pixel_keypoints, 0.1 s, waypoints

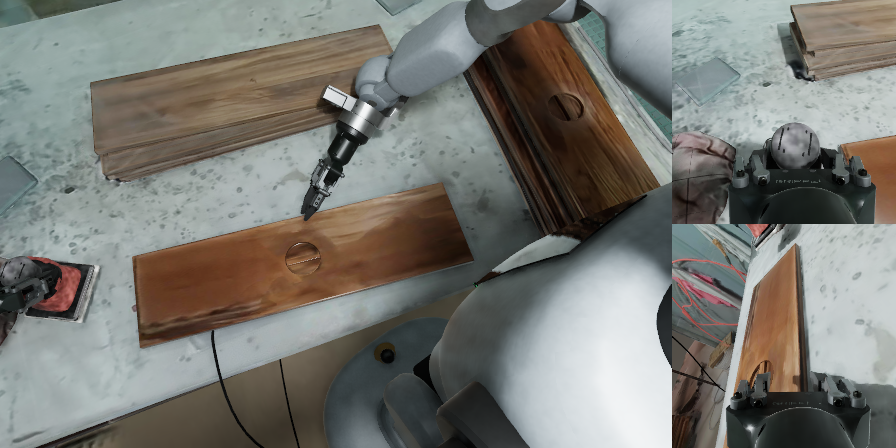R -62 -24 870, -51 85 15, -20 -28 94, 49. L -496 81 706, -6 -29 96, 100 -9 4, 63. Camera 823, 0 -39 -92

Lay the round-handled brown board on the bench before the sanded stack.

R505397497479483486473467509 L149625500213572499188575501
